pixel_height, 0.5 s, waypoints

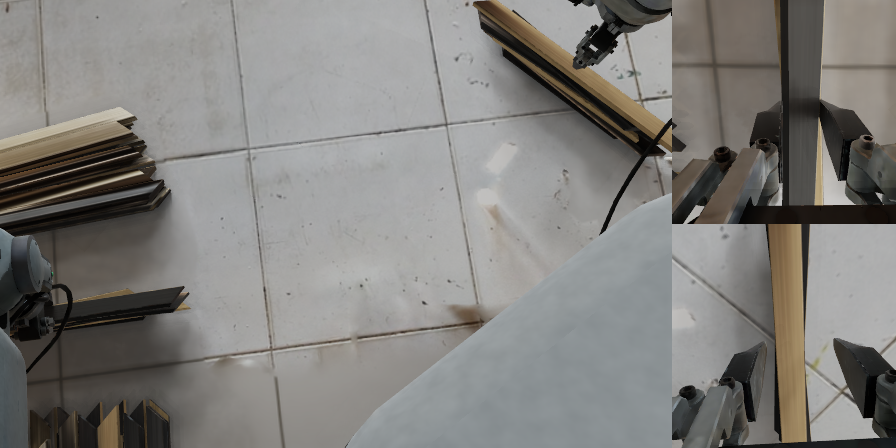R 348 1068 503, -7 100 5, 64 1 77, 46. L -379 1102 145, -9 100 -1, -16 0 99, 23. Camera 1188, 0 97 24, 100 0 0

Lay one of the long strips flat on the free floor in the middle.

R587053121500500500499 L038310129500500500477
